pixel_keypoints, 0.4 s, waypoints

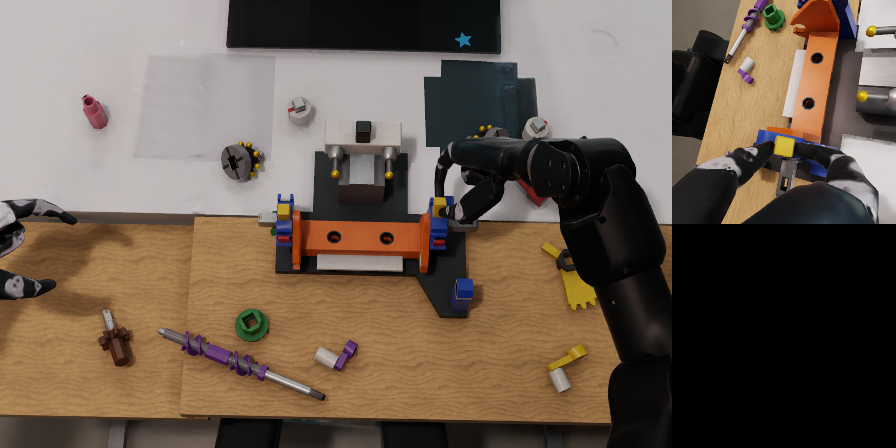R 119 -20 1065, -51 64 57, -18 -73 66, 13, tips 10 95 161, 10 135 175, -5 101 117, -19 108 113, -38 117 111. L -296 33 984, 81 33 48, 26 -94 21, 60, tips 9 93 160, 11 171 162, 26 112 111, 34 109 111, 57 108 108. Camera 1117, 0 -35 -94

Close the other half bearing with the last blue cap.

R669364502608485505604467497t500500500m500500500 L122488500234491500208603500t500501500i500499500m500500500
